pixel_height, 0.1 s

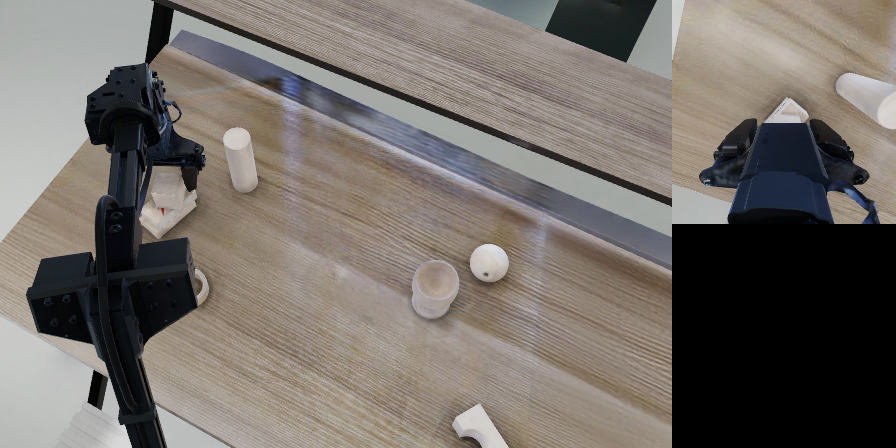R -191 743 465, 0 100 1, 100 0 -3, 55. Camera 810, 0 88 48, 100 0 0

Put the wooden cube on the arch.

R165180058498500500501
